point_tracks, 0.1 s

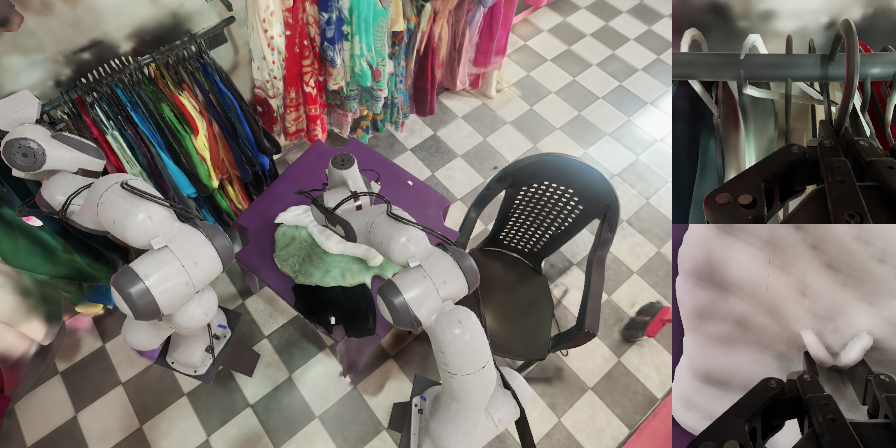R 21 -28 1380, 1 43 90, -48 79 -38, 29. L -776 -250 1019, -50 -34 80, 80 -54 27, 7. Camera 1292, 0 -43 -90
0: (342.1, 199.9, 1.271)
1: (345.0, 210.9, 1.389)
2: (338.6, 221.5, 1.370)
10: (39.2, 137.3, 0.923)
11: (49.8, 127.9, 1.023)
12: (39.7, 132.7, 1.016)

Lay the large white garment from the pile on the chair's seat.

0: (341.3, 199.0, 1.270)
1: (342.3, 213.5, 1.381)
2: (339.6, 217.9, 1.373)
10: (34.0, 129.1, 0.935)
11: (44.0, 121.3, 1.034)
12: (36.5, 124.8, 1.029)
